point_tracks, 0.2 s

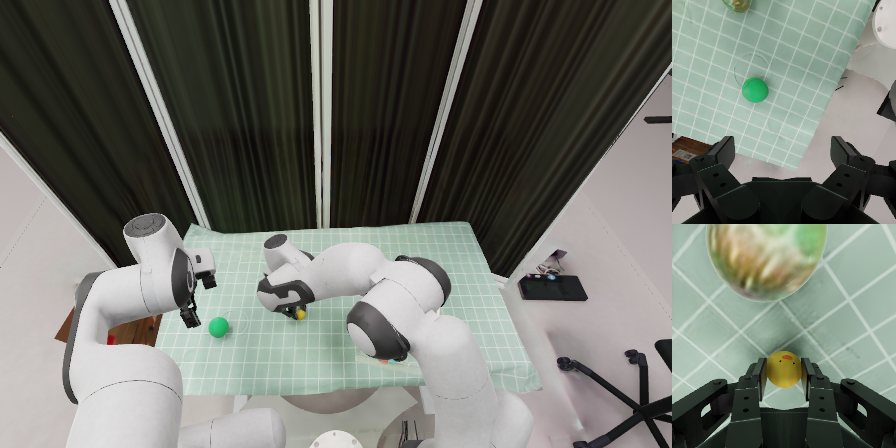R -126 294 1191, 13 75 64, 64 -56 53, 30. L -358 210 883, -5 64 77, 39 72 -57, 85. Camera 1133, 2 -65 -76
0: (291.2, 288.5, 1.114)
1: (293.5, 316.4, 1.178)
2: (303.8, 306.1, 1.205)
10: (179.1, 283.4, 0.791)
11: (196.5, 326.4, 0.853)
12: (189.9, 290.5, 0.913)

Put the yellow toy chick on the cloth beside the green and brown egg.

0: (289.5, 287.9, 1.113)
1: (295.7, 311.2, 1.190)
2: (299.8, 307.0, 1.200)
